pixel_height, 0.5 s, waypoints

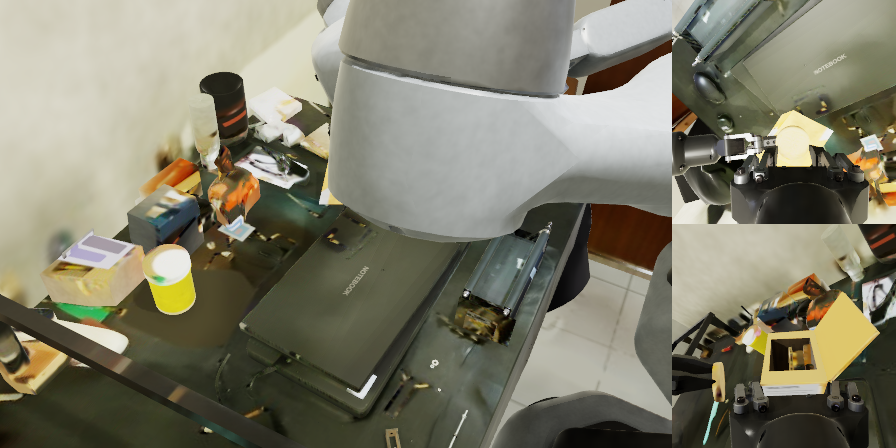R 44 640 766, -84 47 -27, 14 66 74, 64. L 41 560 705, 2 87 49, -89 24 -39, 41. Camera 771, 0 70 72, 100 0 0

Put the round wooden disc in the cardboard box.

R363174131500500500459 L357114219512551519459
